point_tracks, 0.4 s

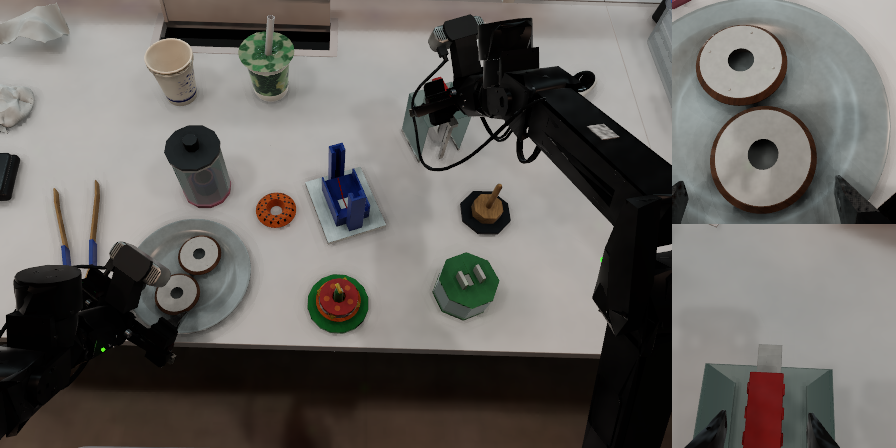R 166 -196 811, -26 -24 94, 93 -31 18, 40. L -243 109 728, 39 -17 91, 82 50 -26, 74. Camera 737, 2 -47 -88
0: (485.8, 96.6, 0.699)
1: (427.0, 100.9, 0.806)
2: (462.0, 90.6, 0.817)
10: (89.1, 334.4, 0.620)
11: (185.4, 322.0, 0.716)
12: (134.6, 284.7, 0.741)

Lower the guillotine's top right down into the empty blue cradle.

0: (486.7, 95.0, 0.697)
1: (427.1, 99.0, 0.803)
2: (462.6, 88.7, 0.815)
10: (89.1, 334.4, 0.620)
11: (185.3, 321.9, 0.717)
12: (134.7, 284.8, 0.740)
